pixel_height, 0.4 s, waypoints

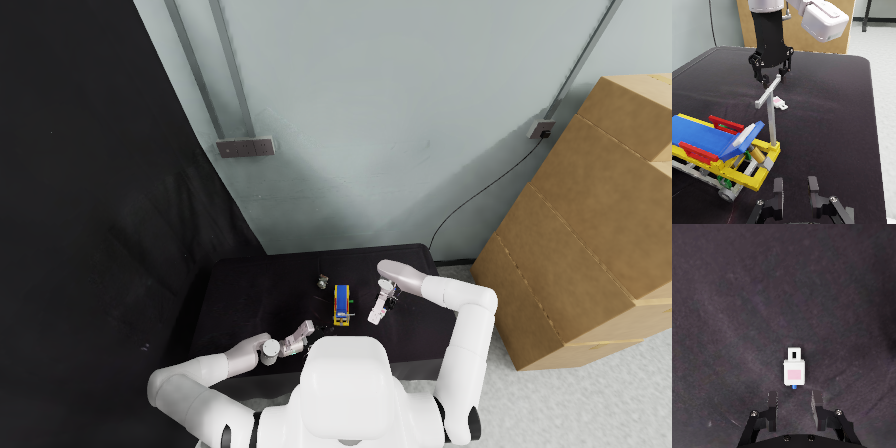R 189 1118 518, 3 100 -1, -87 3 49, 33. L -45 1090 390, 86 34 37, 40 0 -92, 24. Camera 1181, -2 74 67, 100 3 0

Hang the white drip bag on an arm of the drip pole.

R383311013501499502501 L332334091500500500499
